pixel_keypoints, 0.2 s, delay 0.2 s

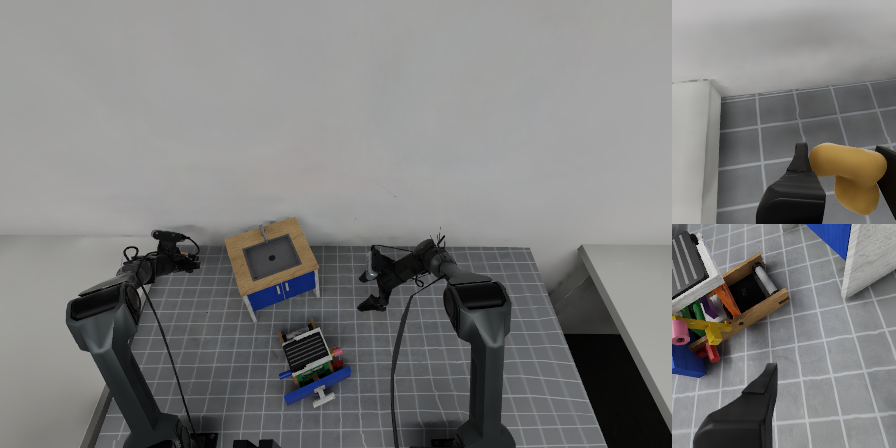R 74 190 970, -70 53 48, 9 -60 79, 98. L -453 105 1073, 9 0 100, 98 17 -8, 48. Camera 965, 0 -63 -78

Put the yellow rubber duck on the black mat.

R560573500526630496527577503 L318577434357571437338571442
